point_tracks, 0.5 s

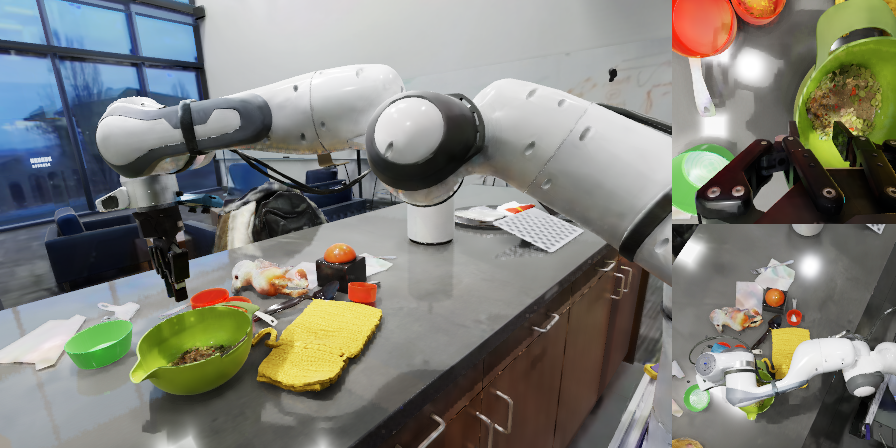R -300 130 654, 14 97 20, 69 4 -72, 39. Camera 412, -7 -96 -26
0: (162.1, 231.4, 0.630)
1: (171.8, 289.9, 0.675)
2: (183.1, 295.7, 0.633)

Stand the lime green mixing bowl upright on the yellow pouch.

0: (161.7, 237.6, 0.641)
1: (170.4, 294.8, 0.685)
2: (180.6, 301.4, 0.643)
